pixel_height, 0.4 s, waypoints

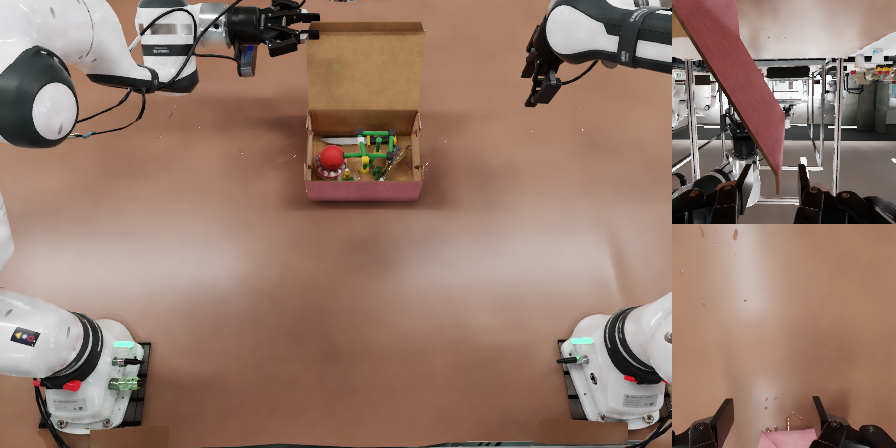R 371 776 597, -2 100 -2, -5 -2 -100, 69. L -54 749 737, 100 0 -2, 2 -2 100, 42. Camera 1020, -1 93 37, 100 1 0

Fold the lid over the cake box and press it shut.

R528090243501500500499 L314027271499500500459
